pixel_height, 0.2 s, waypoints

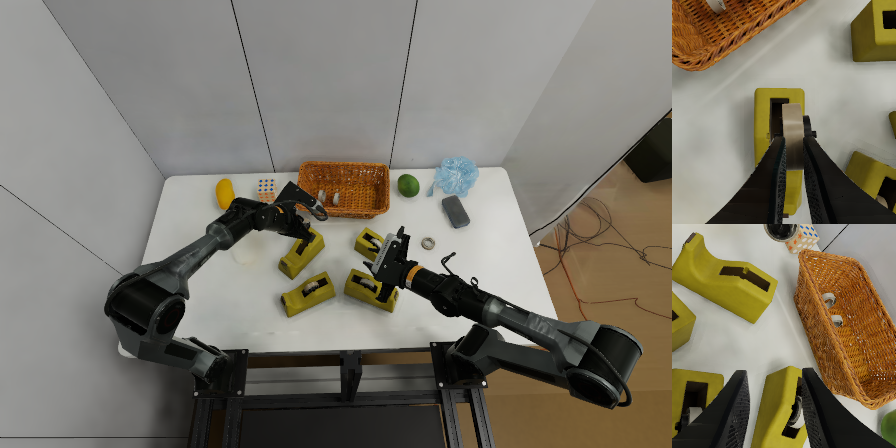R 73 774 373, -62 49 61, 34 -53 78, 29. L -107 782 472, 33 86 39, 80 -3 -60, 10. Camera 974, -1 86 52, 100 2 0

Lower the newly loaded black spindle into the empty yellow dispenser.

R381272161460508484499 L299233139494505507490
